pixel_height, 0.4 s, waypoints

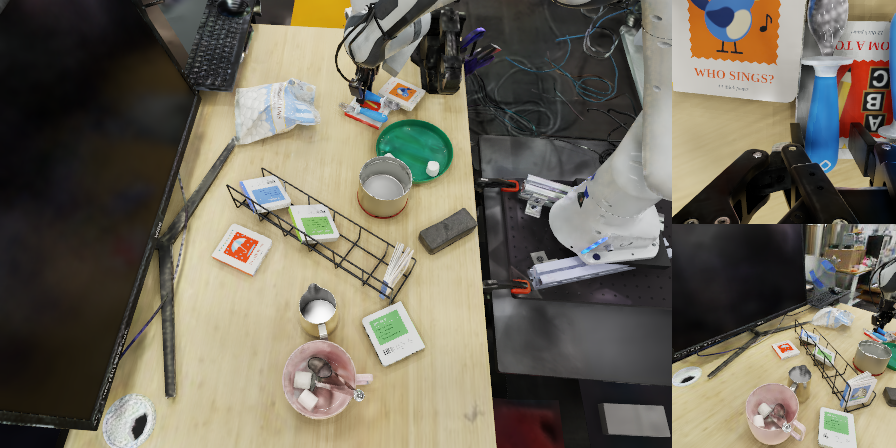R 74 827 807, 0 100 0, -48 0 -88, 38. Camera 854, 0 89 46, 100 0 0

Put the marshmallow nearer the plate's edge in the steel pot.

R371088068500506500499
